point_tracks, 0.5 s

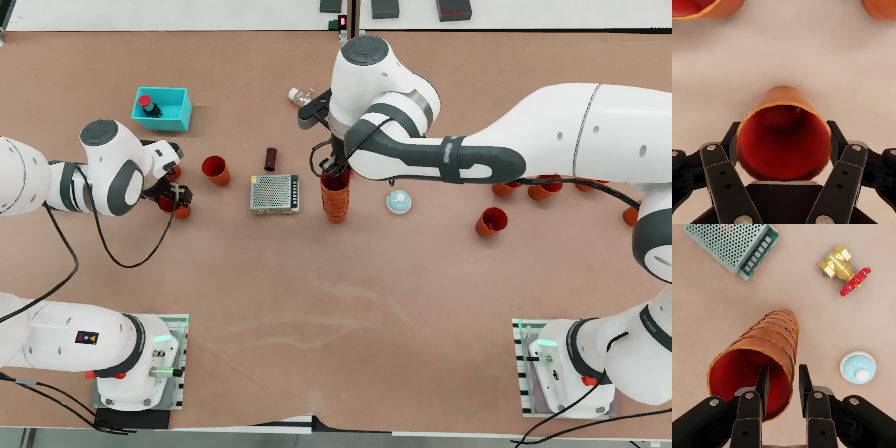R 16 -121 911, -9 37 92, 73 -60 31, 27. L -438 -58 1082, 2 32 95, 99 10 -5, 69. Camera 1061, -1 -32 -95
0: (349.2, 140.7, 0.800)
1: (335.2, 176.5, 0.904)
2: (350.4, 164.8, 0.919)
10: (153.5, 184.3, 0.969)
11: (189.5, 204.3, 1.080)
12: (157.6, 201.0, 1.085)

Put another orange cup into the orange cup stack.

0: (350.8, 135.0, 0.782)
1: (336.2, 172.2, 0.886)
2: (351.8, 160.3, 0.901)
10: (150.8, 181.3, 0.952)
11: (180.3, 201.2, 1.065)
12: (162.5, 199.4, 1.067)
